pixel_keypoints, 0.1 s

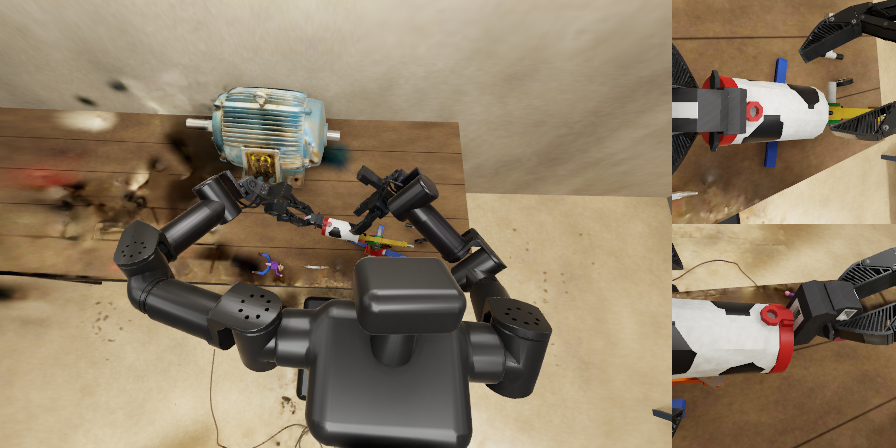R 58 2 1018, -60 50 63, 20 -66 72, 91. L -93 -17 1010, 70 37 62, -24 93 -29, 28. Camera 1179, 0 -29 -96

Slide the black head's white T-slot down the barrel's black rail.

R540474500514519496519485503 L446473505473497509474489501
